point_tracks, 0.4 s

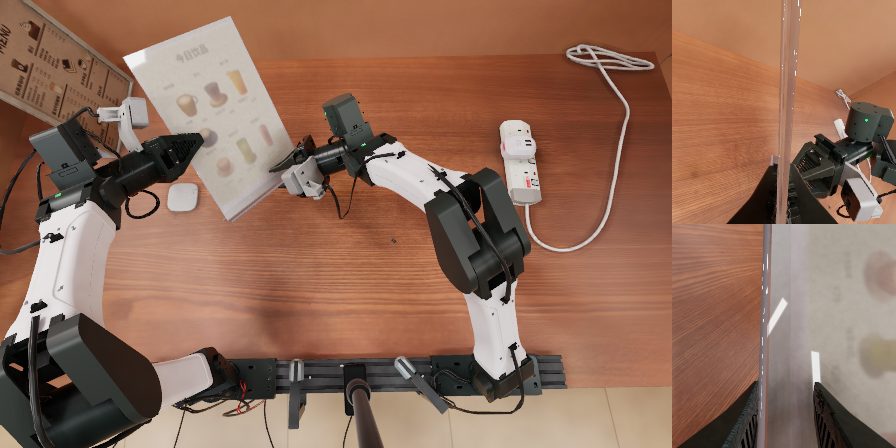R -115 -96 737, -91 25 33, -38 -80 -46, 32. L -242 -141 630, 63 -55 55, 70 8 -71, 3. Camera 777, -1 -30 -95
0: (333.1, 158.1, 0.698)
1: (284.8, 187.4, 0.749)
2: (273.0, 165.2, 0.725)
10: (130.0, 175.0, 0.563)
11: (198.4, 141.6, 0.621)
12: (192.7, 142.7, 0.638)

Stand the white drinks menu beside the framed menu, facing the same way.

0: (339.4, 156.9, 0.694)
1: (290.6, 186.5, 0.746)
2: (278.9, 164.2, 0.722)
10: (129.4, 174.3, 0.562)
11: (198.0, 141.1, 0.620)
12: (193.2, 142.1, 0.635)
